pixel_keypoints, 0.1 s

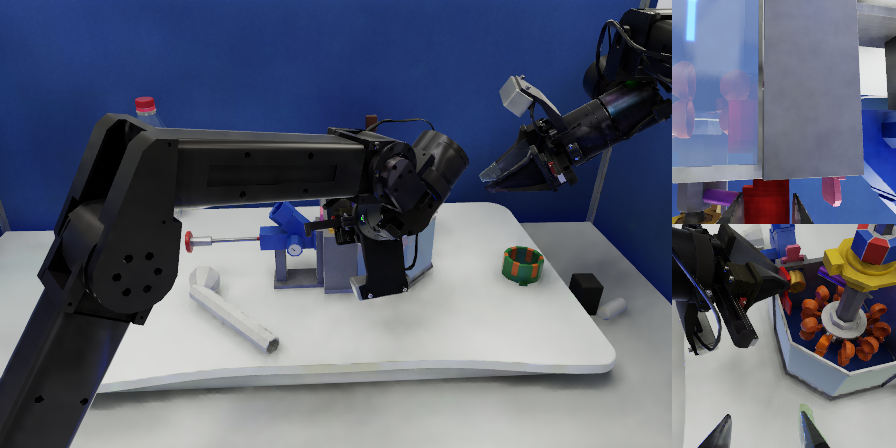R 200 -56 665, -81 44 40, 18 -46 87, 32. L 27 -4 731, -24 7 97, -96 13 -25, 25. Camera 465, 0 -88 -48

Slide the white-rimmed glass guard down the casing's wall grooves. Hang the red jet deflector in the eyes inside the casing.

R761387499666478501672433545 L550480479499498480542488486
